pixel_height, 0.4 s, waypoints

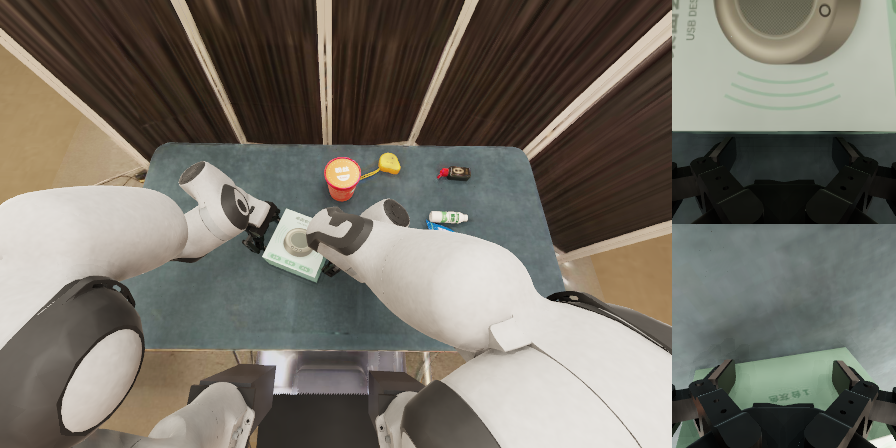R -9 798 192, -43 90 -7, -35 -24 -91, 85. L -186 798 259, 35 93 -14, -36 0 -93, 85. Camera 833, 1 94 35, 100 -1 0

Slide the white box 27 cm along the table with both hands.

R318256047500499501500 L268237052500499500500
